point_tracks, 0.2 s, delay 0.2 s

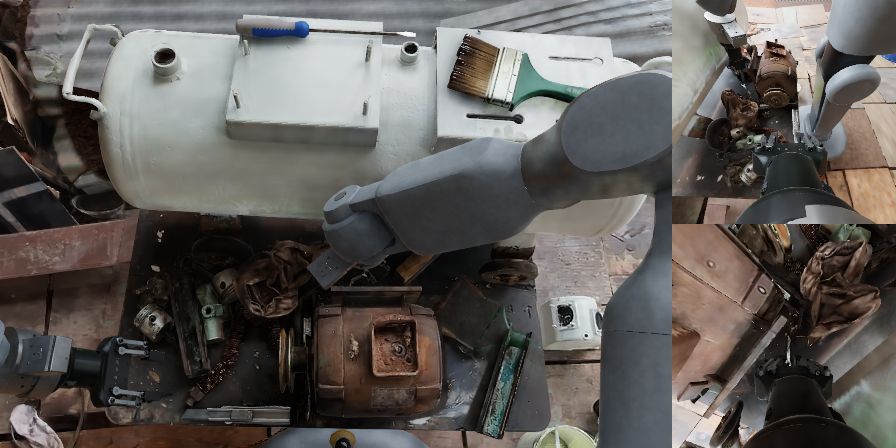R 53 78 997, 6 25 97, -63 -74 23, 18. L -245 229 817, 58 30 76, 0 93 -37, 43. Camera 1013, 0 -38 -92
0: (364.4, 253.9, 0.881)
1: (372.0, 275.0, 0.992)
2: (358.5, 258.9, 1.001)
10: (96.9, 369.9, 0.727)
11: (168.1, 400.6, 0.806)
12: (172.8, 356.4, 0.829)

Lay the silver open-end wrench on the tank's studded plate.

0: (364.6, 252.9, 0.881)
1: (372.3, 274.2, 0.992)
2: (358.5, 257.7, 1.001)
10: (135.3, 402.7, 0.787)
11: (194.0, 429.8, 0.869)
12: (198.2, 387.5, 0.894)
